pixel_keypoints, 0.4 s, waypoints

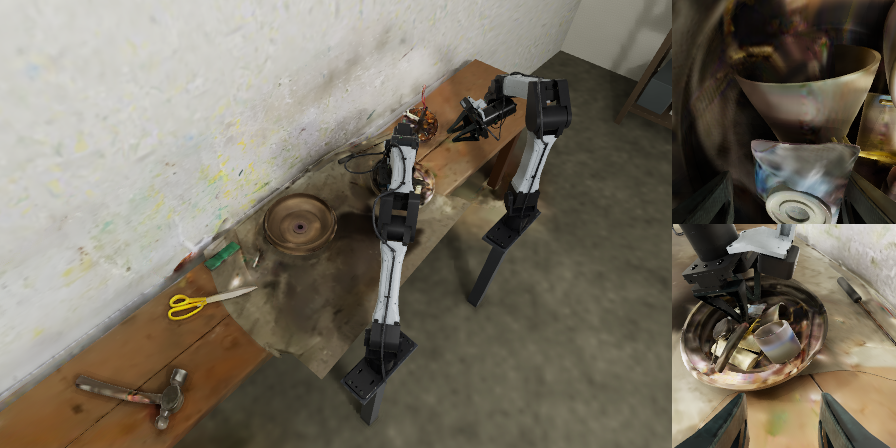R 369 -279 1483, -88 45 17, -28 -77 57, 37. L 179 -122 1503, -2 35 94, 100 -6 4, 57. Camera 1182, 0 -60 -80

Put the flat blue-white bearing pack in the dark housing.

R653339500620375502614359498 L561415497566439497545441498
